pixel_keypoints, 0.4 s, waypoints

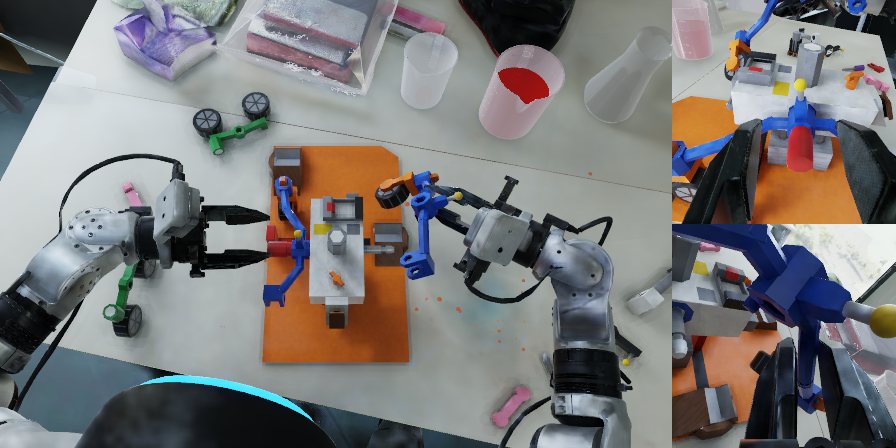R 109 -33 576, -83 -46 33, 40 -89 -23, 10. L -88 13 581, 98 -1 20, 10 90 -43, 39. Camera 682, 0 -37 -93

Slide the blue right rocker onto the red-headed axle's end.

R692508481602501565598481563 L317520543418573545422499544
